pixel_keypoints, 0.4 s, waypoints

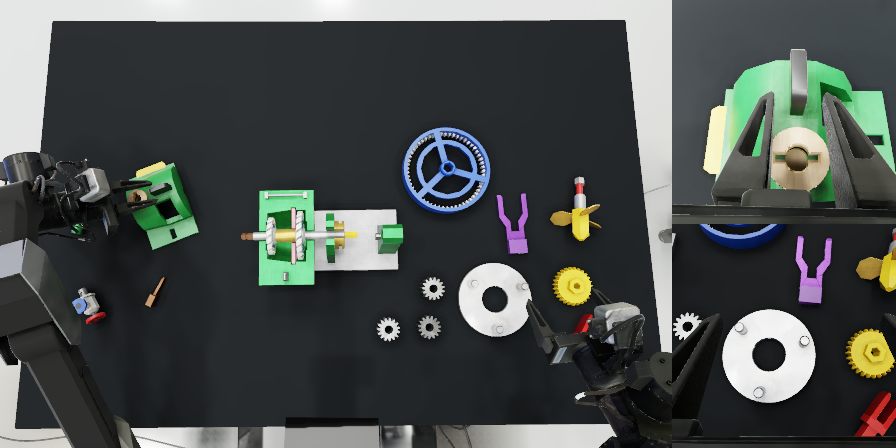R 335 113 650, -12 -69 71, 99 -15 2, 93. L -341 -56 800, 81 -24 54, 36 92 -13, 27. Camera 853, 0 -14 -99

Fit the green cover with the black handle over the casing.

R771728500686624500764606500 L244474504321468503314437502
